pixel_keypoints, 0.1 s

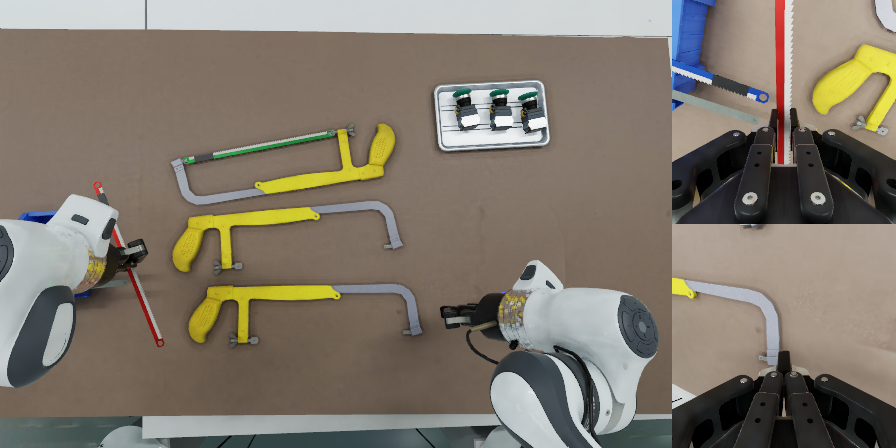R 206 164 802, -42 13 90, 90 -7 43, 1. L -366 70 755, -5 11 99, 91 -40 9, 13. Camera 889, 2 -9 -100

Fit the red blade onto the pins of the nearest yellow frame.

R658637500606633501613630498 L277583492317579492306581495
